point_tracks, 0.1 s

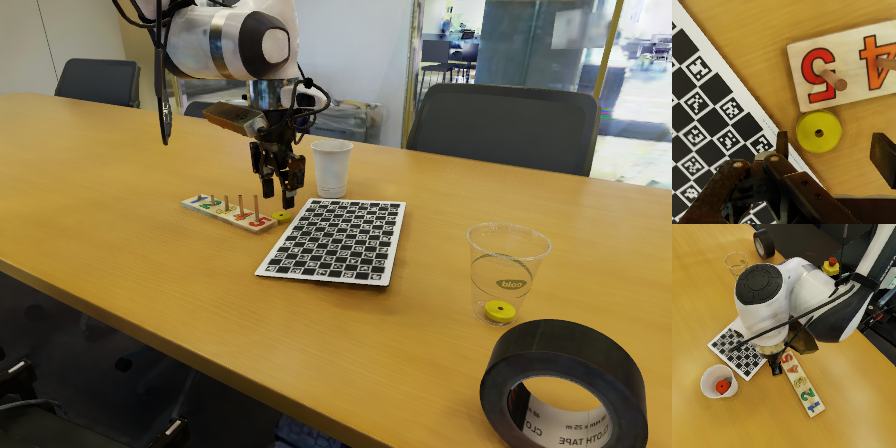R -108 -46 807, -1 91 42, -65 -33 68, 63. Camera 352, 1 -90 -43
0: (275.3, 135.4, 0.756)
1: (291.3, 205.9, 0.779)
2: (266.4, 193.0, 0.835)

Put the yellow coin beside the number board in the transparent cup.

0: (273.2, 138.9, 0.762)
1: (289.2, 208.7, 0.786)
2: (265.4, 195.2, 0.843)
